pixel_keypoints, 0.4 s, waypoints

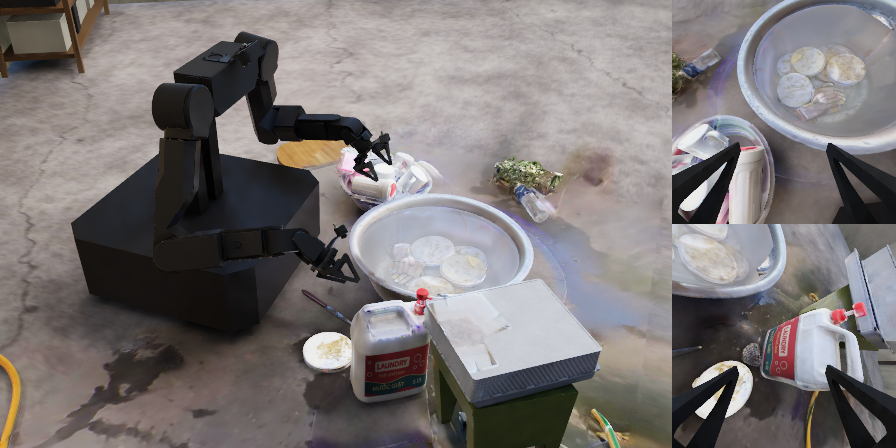R 33 143 1689, 78 60 19, 31 -10 -94, 99. L 153 -178 2143, 61 76 21, -49 58 -65, 99. Camera 1331, 0 -83 -56

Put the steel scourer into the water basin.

R486546504502598502528587519 L526360528532419533547396535
